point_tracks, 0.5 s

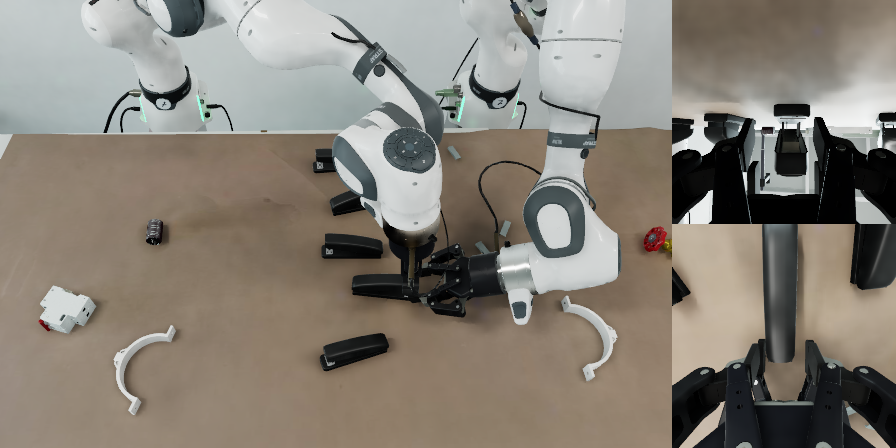R 137 99 956, 11 58 81, 10 -82 57, 49. L 148 117 983, -86 20 48, -13 81 -57, 50. Camera 891, 2 -58 -81
0: (411.7, 241.8, 0.859)
1: (410.8, 294.9, 0.936)
2: (411.6, 261.7, 0.976)
10: (477.9, 276.2, 0.926)
11: (414.2, 302.7, 0.964)
12: (415.7, 270.1, 1.003)

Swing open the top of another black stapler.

0: (411.0, 243.9, 0.862)
1: (411.1, 296.2, 0.939)
2: (412.1, 265.2, 0.976)
10: (472.6, 279.7, 0.931)
11: (409.9, 306.2, 0.969)
12: (410.7, 275.6, 1.006)
